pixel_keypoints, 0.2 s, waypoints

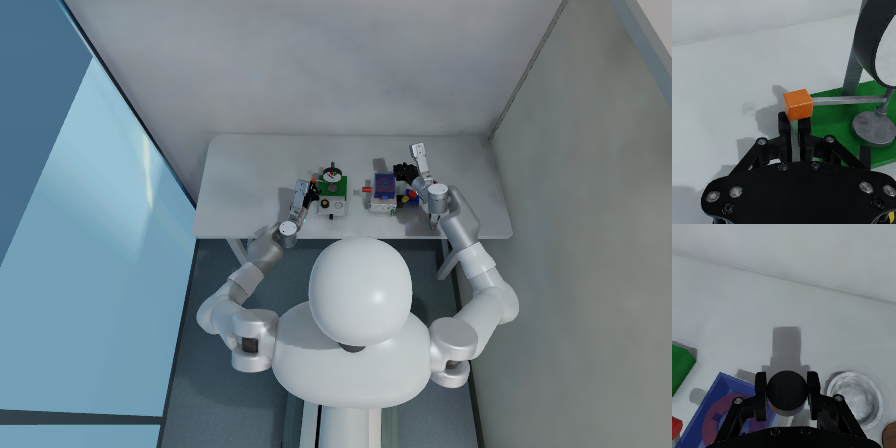R 233 -203 1372, -30 -51 80, 94 -30 17, 30. L -89 -154 1468, 30 -75 59, 95 27 -14, 5. Camera 1303, 0 -47 -89

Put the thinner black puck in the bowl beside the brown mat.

R587434509567415510578411508 L466474500479441500475439499
